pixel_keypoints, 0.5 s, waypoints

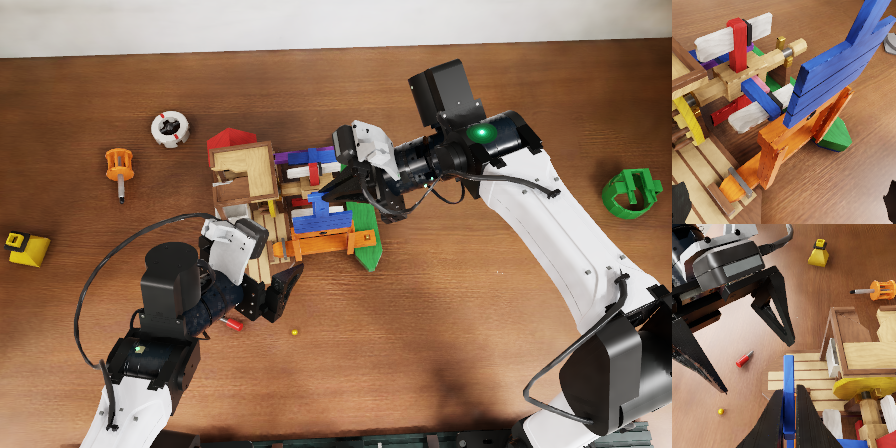R -6 -38 715, -86 30 41, -14 -92 37, 5. L -92 43 789, 57 -43 70, 80 47 -37, 95. Camera 914, 0 -37 -93

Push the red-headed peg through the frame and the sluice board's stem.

R579414520497471519494451517 L374611500468577499405516501
